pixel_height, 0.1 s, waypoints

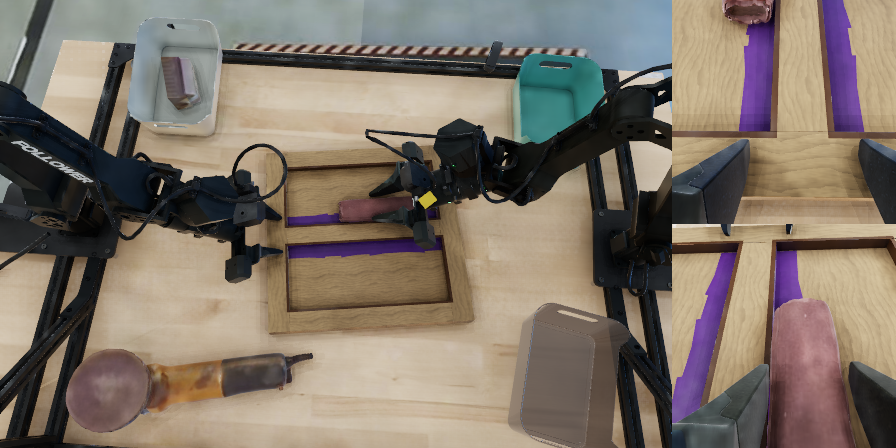R 80 756 323, -84 54 -6, -6 1 100, 38. L -93 761 273, 72 70 5, 7 0 -100, 56. Camera 795, 1 93 36, 100 -1 0

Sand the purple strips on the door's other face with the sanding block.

R364207040500500502462 L274235032500500503501
